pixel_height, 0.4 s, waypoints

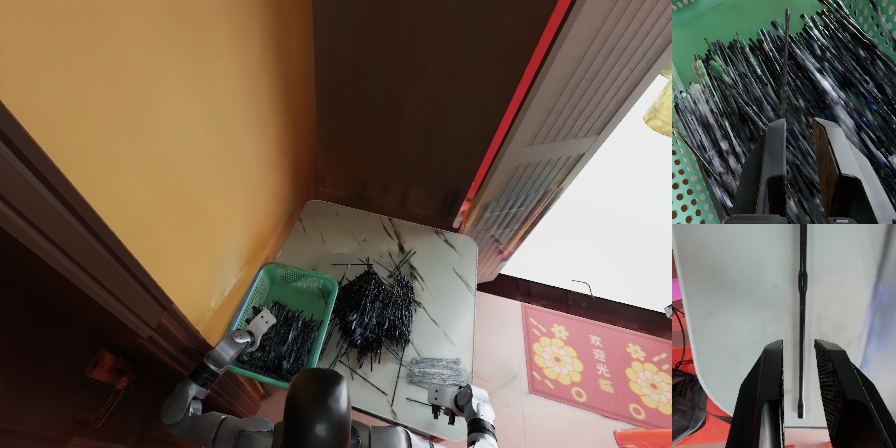R 345 1074 172, -14 99 3, 28 1 96, 16. L -186 956 361, 38 79 49, 72 8 -69, 13. Camera 1102, 1 77 64, 100 -1 0

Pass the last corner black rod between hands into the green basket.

R444410007501499499500 L271332146500500500499
